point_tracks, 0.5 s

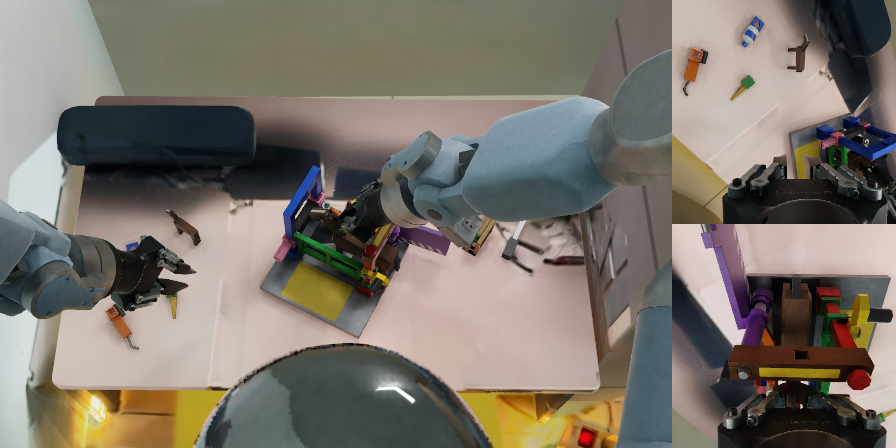R 5 -1 1236, -44 16 88, -47 80 -38, 16. L -196 71 1121, 41 11 91, 52 -85 -13, 21. Camera 1215, 0 -43 -90
0: (379.4, 208.5, 1.130)
1: (345.0, 213.7, 1.243)
2: (333.4, 233.4, 1.229)
10: (129.4, 272.6, 1.012)
11: (194.2, 264.8, 1.119)
12: (179.0, 290.6, 1.124)

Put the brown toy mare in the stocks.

0: (362.2, 203.8, 1.133)
1: (326.1, 213.1, 1.242)
2: (319.5, 224.1, 1.234)
10: (129.3, 272.3, 1.012)
11: (194.5, 264.1, 1.118)
12: (178.8, 290.8, 1.124)
